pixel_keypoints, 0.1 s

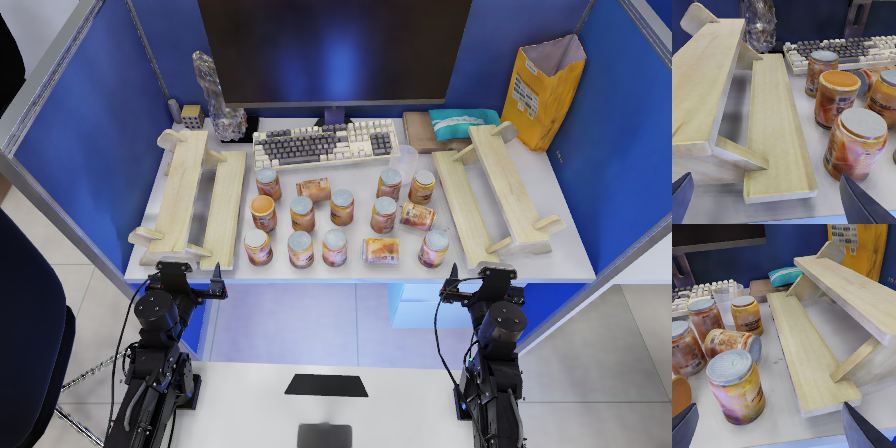R 300 100 882, 6 -70 71, 99 12 3, 88. L -306 93 902, 8 -68 73, 100 6 -5, 88. Camera 925, 1 -56 -83

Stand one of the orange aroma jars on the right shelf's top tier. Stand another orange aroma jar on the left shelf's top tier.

R648638502 L345630500
